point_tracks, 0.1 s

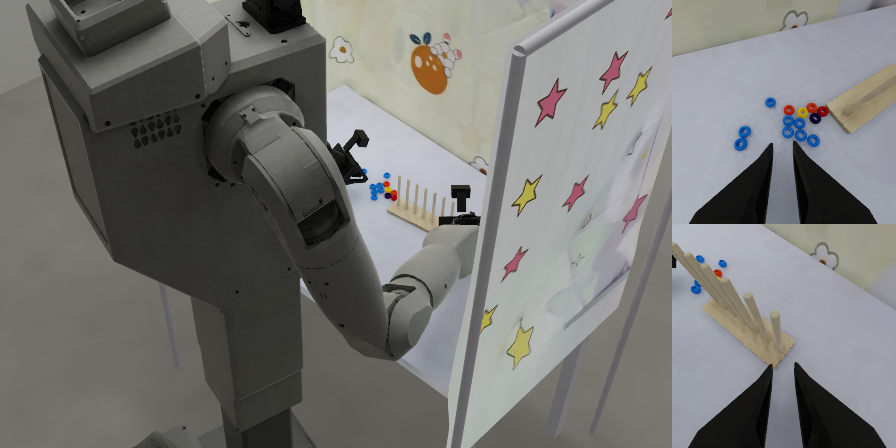R 285 13 2175, -1 -3 100, 100 -1 1, 25. L 65 -121 2328, 69 31 66, 36 64 -68, 23. Base. Camera 1563, 0 -72 -69
0: (463.2, 231.1, 2.055)
1: (446.3, 229.4, 2.175)
2: (465.1, 229.2, 2.176)
10: (328.7, 159.7, 2.249)
11: (364.5, 181.5, 2.313)
12: (358.3, 171.3, 2.342)
base: (0.000, 0.000, 0.000)

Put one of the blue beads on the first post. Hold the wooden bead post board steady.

0: (462.6, 230.7, 2.056)
1: (445.3, 228.9, 2.176)
2: (464.7, 228.8, 2.176)
10: (329.1, 160.6, 2.253)
11: (364.9, 182.4, 2.317)
12: (358.7, 172.1, 2.346)
